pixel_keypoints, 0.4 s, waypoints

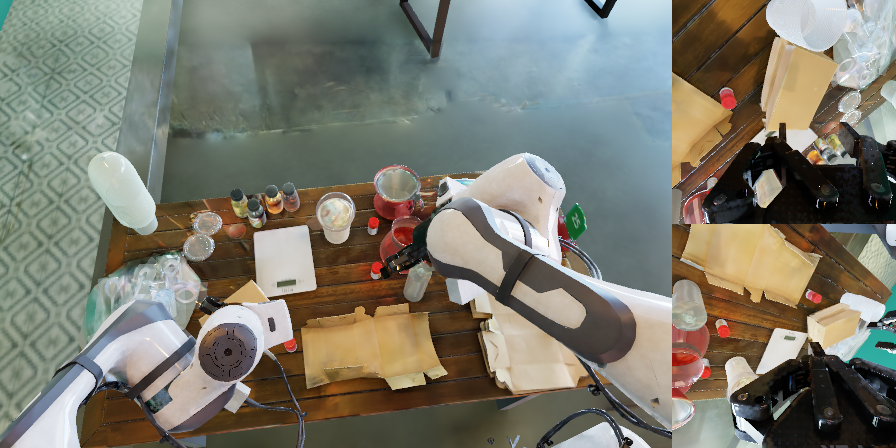R 95 87 831, -51 46 73, -72 24 -65, 0. L -189 181 876, -18 8 98, -82 -56 -10, 60. Camera 1053, -2 -50 -87

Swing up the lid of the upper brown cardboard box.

R562528550522574529516578526 L419677511400627503427676511
